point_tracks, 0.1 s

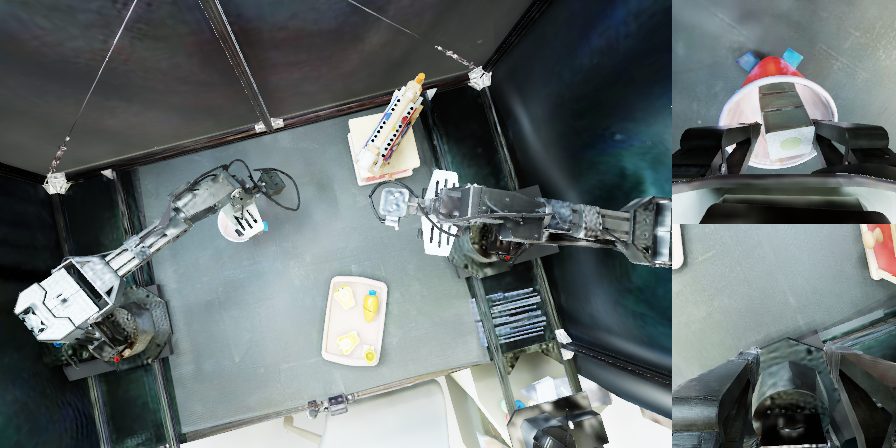R 180 -10 752, -11 8 99, 15 -98 9, 39. L -233 -3 900, -12 31 94, 59 78 -18, 40. Camera 1002, 0 -9 -100
0: (449.0, 212.6, 0.633)
1: (423.0, 233.3, 0.750)
2: (426.6, 204.7, 0.755)
10: (232.9, 204.8, 0.787)
11: (246.7, 232.5, 0.894)
12: (233.1, 212.9, 0.905)

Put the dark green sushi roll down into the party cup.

0: (449.0, 212.6, 0.634)
1: (423.0, 233.5, 0.750)
2: (426.7, 204.5, 0.755)
10: (233.4, 204.8, 0.797)
11: (241.6, 226.6, 0.907)
12: (237.2, 220.2, 0.911)
